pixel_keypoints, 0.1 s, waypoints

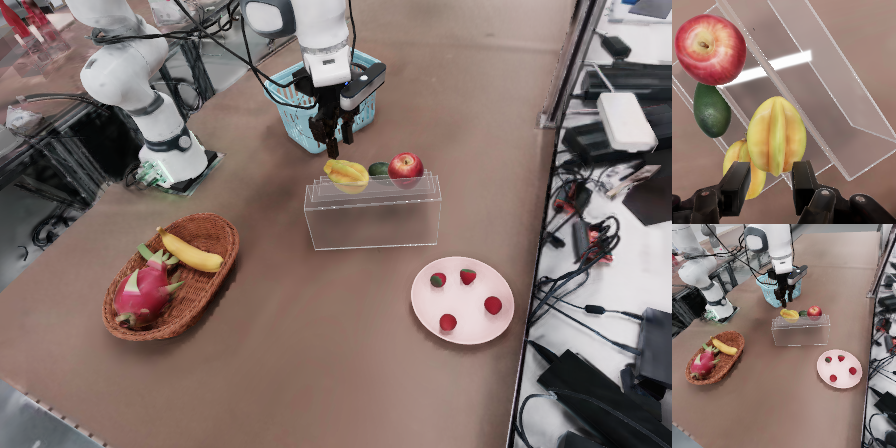R 10 -172 849, 13 65 75, -60 65 -46, 35. Camera 739, -13 -65 -75

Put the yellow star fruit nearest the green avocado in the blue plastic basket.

R502328517516389513503407517
